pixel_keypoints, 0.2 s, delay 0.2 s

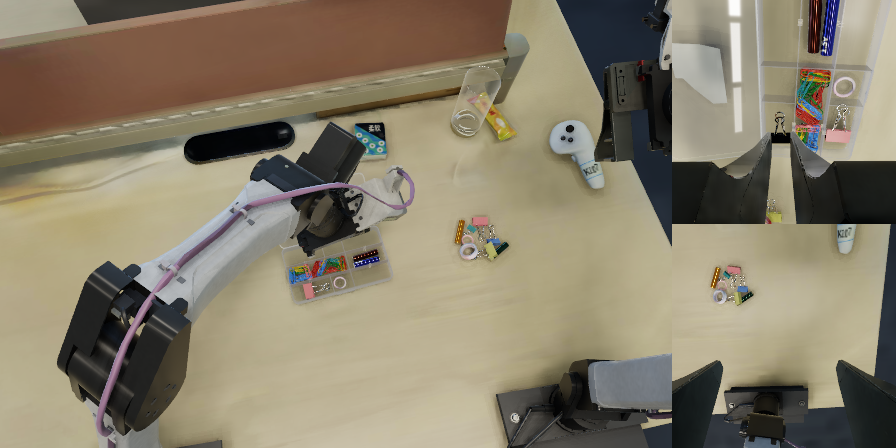R 355 -93 635, -6 -6 100, 99 -12 5, 87. L -21 24 844, 29 22 93, 29 91 -31, 14. Camera 868, 0 -38 -92

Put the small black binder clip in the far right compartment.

R867368500755390500841376500 L486492535510526533507509528
